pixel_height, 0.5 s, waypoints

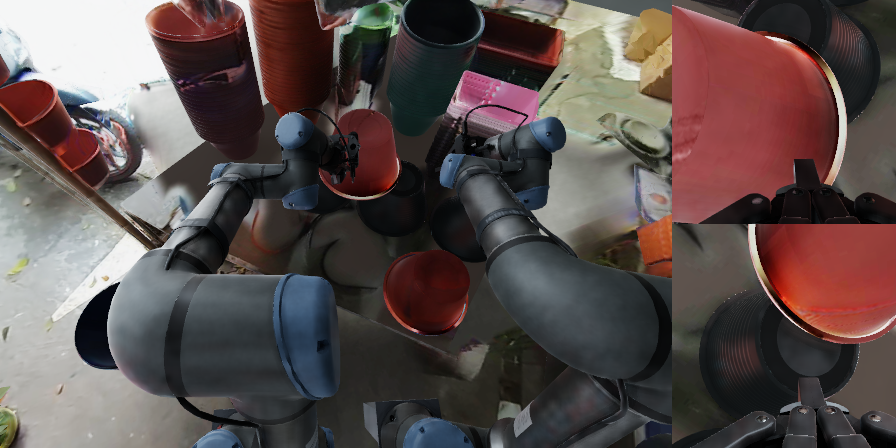R 331 711 570, -43 83 34, -1 -38 92, 0. L 45 709 568, 41 84 35, 1 38 -92, 0. Camera 1070, 2 88 47, 100 -2 0

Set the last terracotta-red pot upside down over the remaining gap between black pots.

R473227304492513500500 L373217304492513500501
